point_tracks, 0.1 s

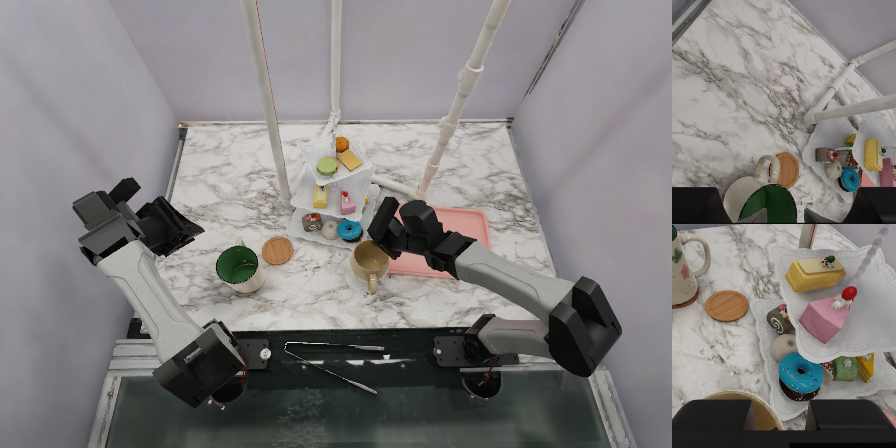R 102 46 940, -67 -11 74, 48 -82 31, 7. L -308 24 809, 22 -26 94, 77 -55 -33, 32. Camera 961, 0 -49 -87
0: (415.2, 249.7, 0.852)
1: (373.8, 246.6, 0.936)
2: (378.5, 237.7, 0.944)
10: (158.3, 253.5, 0.696)
11: (202.7, 228.5, 0.800)
12: (187.5, 241.4, 0.818)

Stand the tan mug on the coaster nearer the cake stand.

0: (398.9, 255.9, 0.859)
1: (362.1, 250.2, 0.949)
2: (366.1, 243.9, 0.955)
10: (158.3, 253.4, 0.696)
11: (202.7, 228.4, 0.800)
12: (187.4, 241.4, 0.818)
